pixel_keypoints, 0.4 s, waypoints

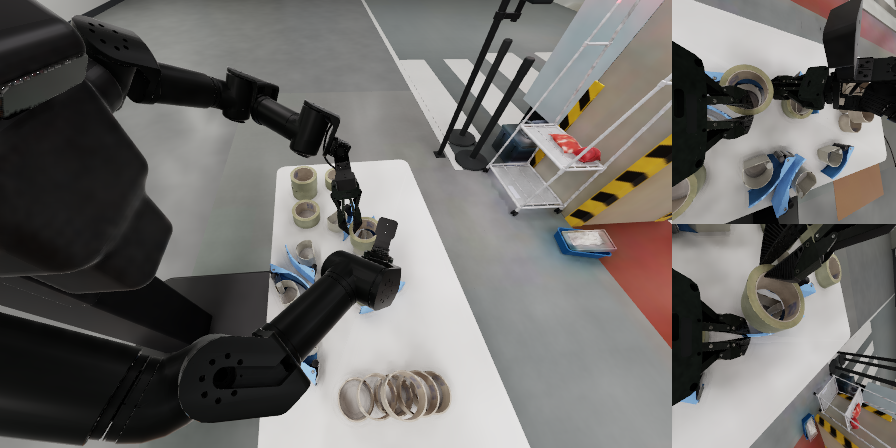R 136 108 776, 21 0 98, 94 27 -20, 2. L 47 22 750, 15 89 42, -99 15 4, 11. Camera 717, 0 -60 -80

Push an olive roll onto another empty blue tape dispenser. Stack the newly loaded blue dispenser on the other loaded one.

R540559500539549499544550501 L505455512508508506514507507
